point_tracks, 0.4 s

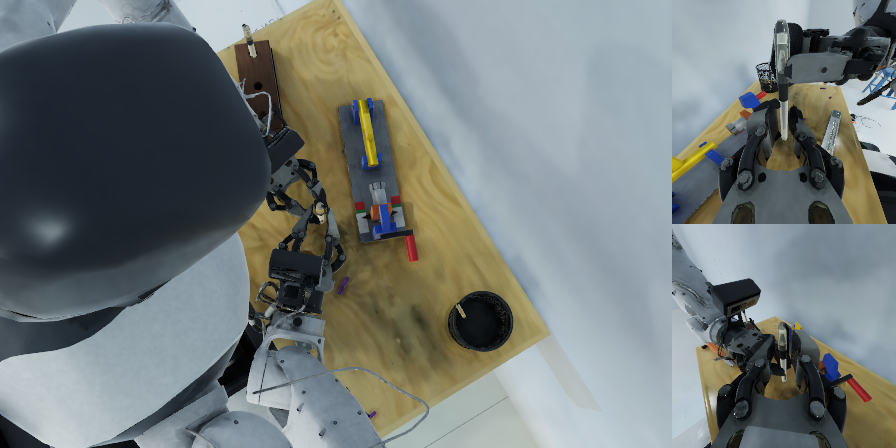R -22 -18 1199, 19 -98 11, 98 19 -2, 21. L -24 -15 1260, 71 70 -11, -70 70 -11, 10. Camera 1359, 0 -16 -99
0: (304.2, 293.8, 1.186)
1: (306.4, 208.7, 1.200)
2: (334.7, 214.2, 1.199)
10: (264.1, 159.7, 1.274)
11: (312.8, 221.4, 1.259)
12: (327.0, 207.3, 1.262)

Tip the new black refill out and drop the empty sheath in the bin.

0: (303.7, 295.0, 1.186)
1: (296.1, 207.9, 1.199)
2: (344.0, 217.2, 1.198)
10: (264.2, 158.7, 1.276)
11: (315.3, 217.8, 1.262)
12: (324.6, 208.5, 1.264)
